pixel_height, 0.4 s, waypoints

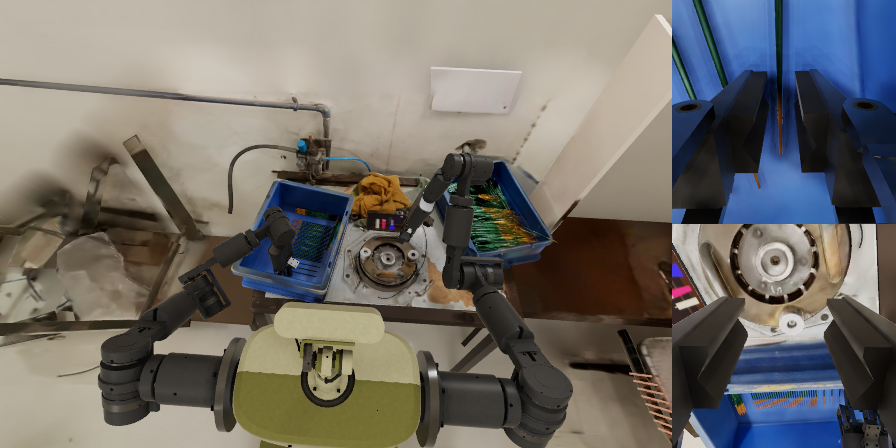R 220 987 647, -19 98 7, -36 0 -93, 41. L -165 1223 616, 2 100 -7, -42 -5 -91, 14. Camera 1252, 1 82 57, 100 -1 0

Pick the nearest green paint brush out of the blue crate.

R402234265500499500499 L287277022501501500495
